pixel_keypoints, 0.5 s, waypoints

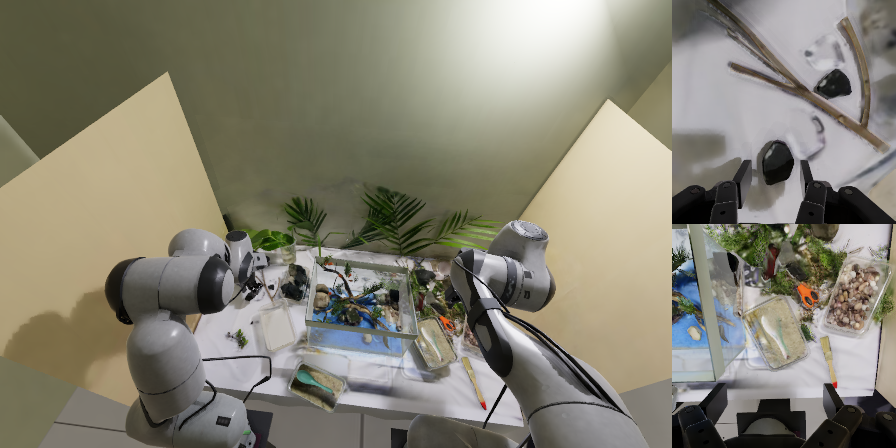R 382 250 818, -3 68 73, 99 12 -7, 88. L -368 292 1178, -8 73 68, 91 34 -25, 47. Camera 1109, 3 -68 -73

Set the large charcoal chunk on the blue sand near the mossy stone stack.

R645595500608622500649630500 L411583515423613513408601516
